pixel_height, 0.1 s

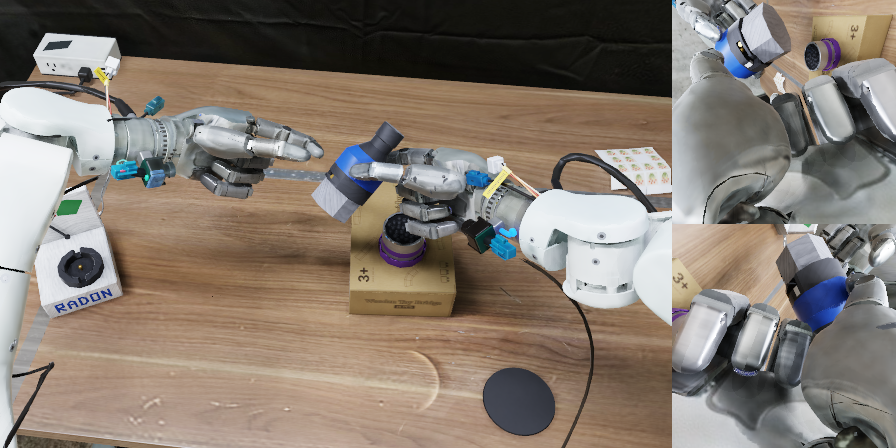R 31 581 510, -98 18 5, -16 -69 -71, 54, tips -47 -135 234, -45 -201 235, -13 -144 130, 6 -146 130, 25 -150 123. L -35 577 530, 91 15 -38, 17 70 69, 68, tips -44 125 238, -44 204 237, -12 143 138, 9 144 134, 28 149 125. Camera 849, 0 80 60, 100 0 0

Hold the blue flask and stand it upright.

R339206245494495498458t500500500i500500500 L311160277499512515503t500500500i500500500
